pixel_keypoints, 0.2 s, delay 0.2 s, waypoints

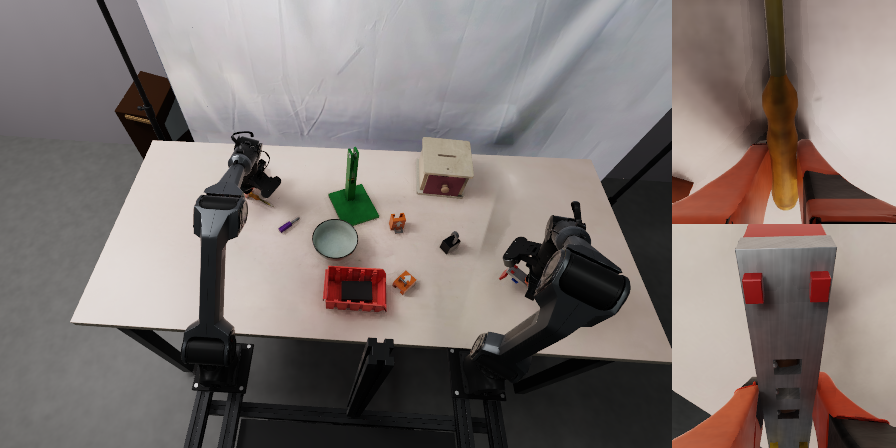R 504 160 934, 15 66 74, 65 -63 43, 28. L -279 -102 1166, -23 42 88, -51 72 -48, 16. Camera 943, 2 -54 -84

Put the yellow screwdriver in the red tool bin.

R712553499697599506701590493 L413420500409454503413448497
